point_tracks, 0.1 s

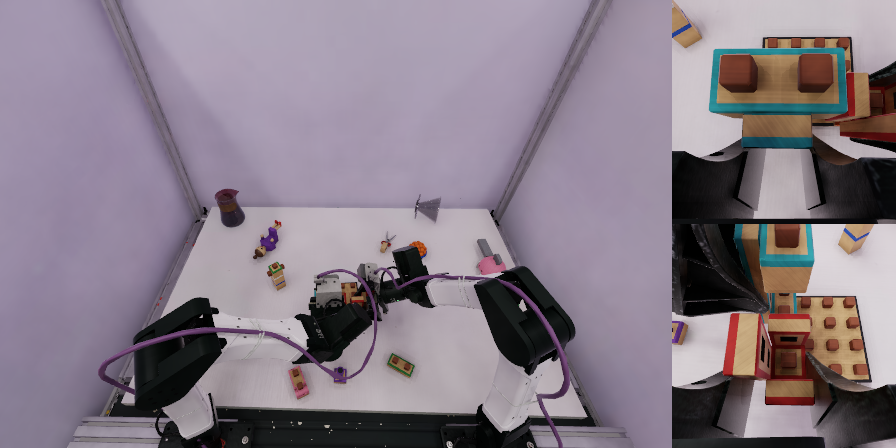R 53 227 833, -93 28 24, -4 -72 69, 47. L -22 242 816, -4 -28 96, 100 -4 3, 31. Camera 825, -1 -70 -71
0: (398.0, 297.2, 0.804)
1: (356.2, 318.2, 0.809)
2: (354.2, 295.9, 0.856)
10: (328.4, 343.1, 0.701)
11: (337.2, 313.5, 0.817)
12: (318.2, 314.5, 0.815)

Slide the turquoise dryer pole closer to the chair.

0: (399.0, 299.4, 0.806)
1: (357.0, 313.6, 0.827)
2: (356.3, 306.7, 0.842)
10: (328.4, 343.2, 0.701)
11: (331.4, 313.9, 0.816)
12: (323.9, 314.2, 0.816)
